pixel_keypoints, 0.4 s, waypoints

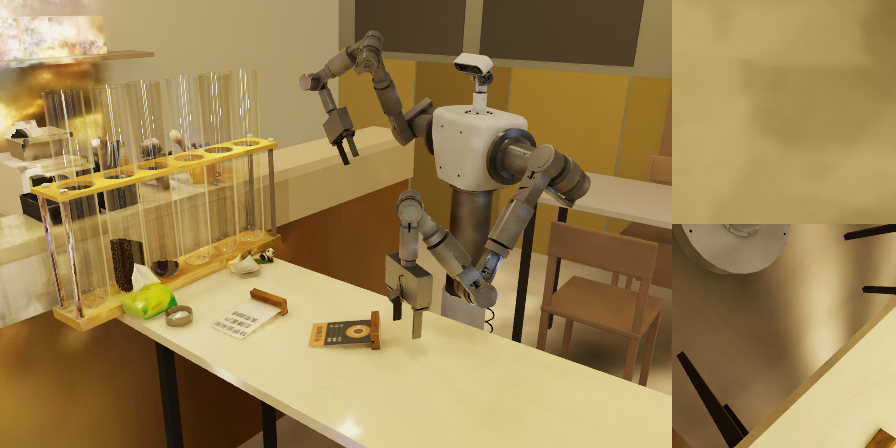R 55 -250 2313, 36 93 -8, 31 -20 -93, 94. L 186 264 1608, 2 94 35, -39 -32 86, 94. Base. Camera 889, 0 -94 -34

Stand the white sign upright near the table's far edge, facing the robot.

R506363450515415452528398452 L571588500560635500581665500 B501501500
